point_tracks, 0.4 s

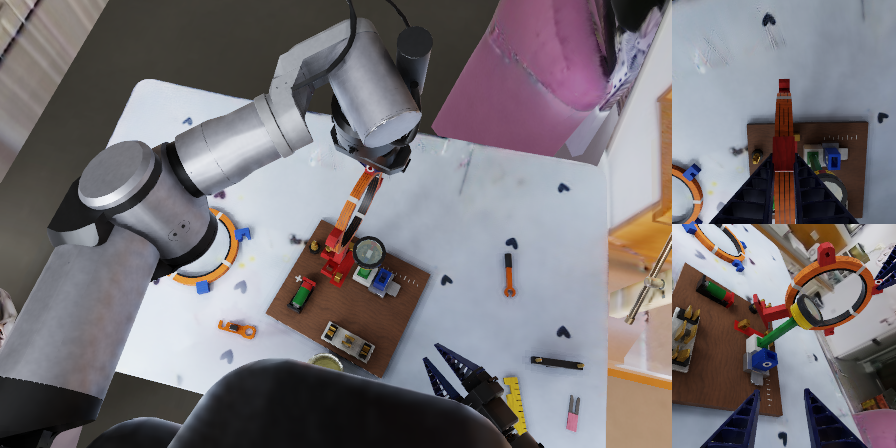R 159 216 714, -55 -64 54, 41 -77 -49, 35. L 60 -98 729, 12 14 98, 88 44 -18, 16. Camera 915, 0 -37 -93
0: (487.4, 420.0, 0.649)
1: (424.5, 366.0, 0.727)
2: (442.0, 345.1, 0.700)
10: (368.2, 141.6, 0.611)
11: (381.6, 169.8, 0.726)
12: (362.4, 160.8, 0.732)

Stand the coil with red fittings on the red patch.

0: (487.4, 419.9, 0.649)
1: (424.5, 366.0, 0.727)
2: (442.0, 345.0, 0.700)
10: (374.9, 148.0, 0.615)
11: (382.6, 173.4, 0.731)
12: (371.9, 168.4, 0.735)
